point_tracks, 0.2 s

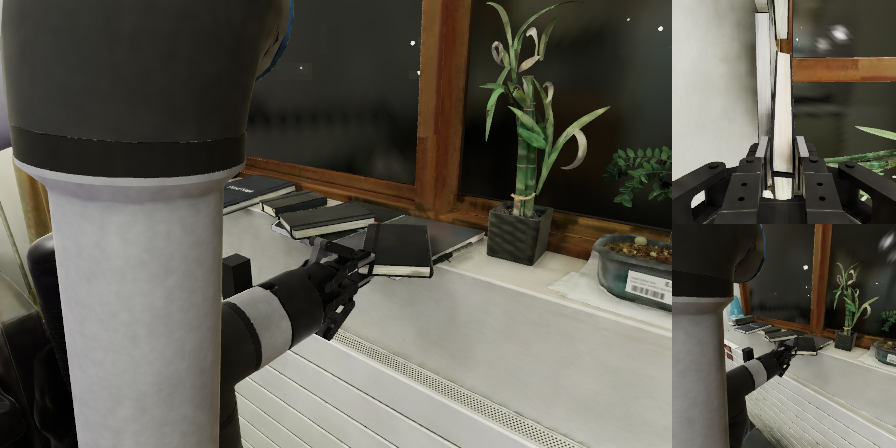R 31 57 571, 66 -27 70, -2 -94 -35, 17. Camera 271, -2 -94 -34
0: (292.1, 306.1, 0.487)
1: (360.3, 281.3, 0.578)
2: (360.3, 255.2, 0.565)

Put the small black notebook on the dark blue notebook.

0: (291.4, 302.3, 0.484)
1: (359.9, 272.0, 0.572)
2: (359.9, 257.5, 0.565)
